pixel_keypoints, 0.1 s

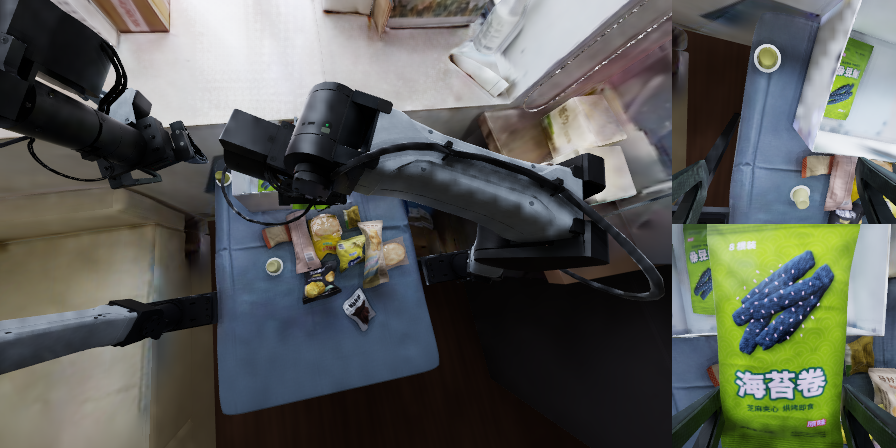R -52 -72 403, -16 -6 99, 99 -3 16, 76. L -311 -112 368, 0 3 100, 93 -37 1, 97. Camera 569, 6 -21 -98

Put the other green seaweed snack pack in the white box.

R478405549453427531493426535 L267369500371398500314432500
